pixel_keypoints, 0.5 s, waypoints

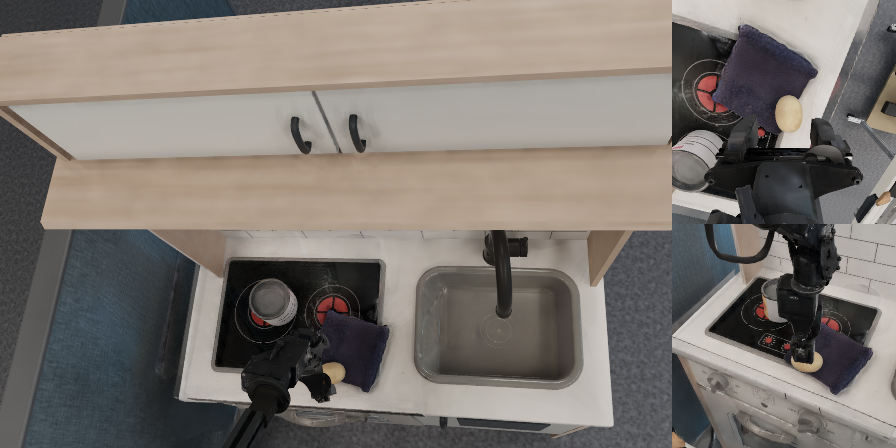R -19 204 889, 20 31 93, 19 92 -35, 56. Camera 951, -21 -35 -91

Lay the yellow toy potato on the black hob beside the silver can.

R474706549488684542497760542
